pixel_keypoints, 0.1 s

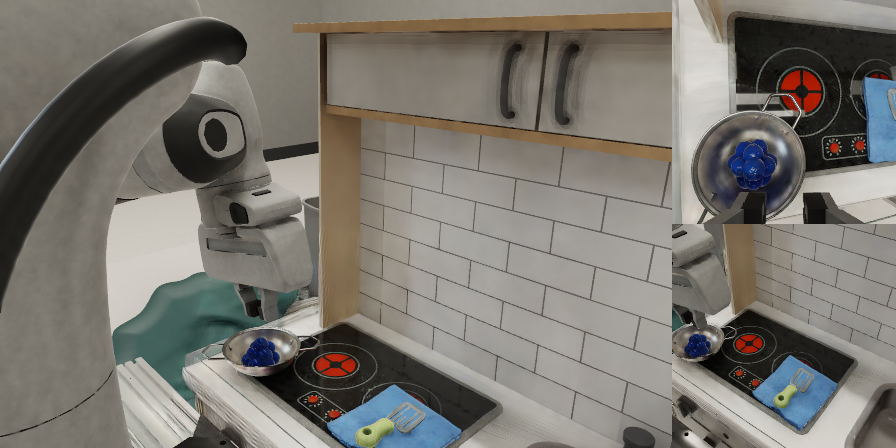R -91 102 669, 18 97 16, 62 2 -78, 21. Camera 398, 0 -95 -32

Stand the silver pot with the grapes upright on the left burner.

R390475555403612544419616540
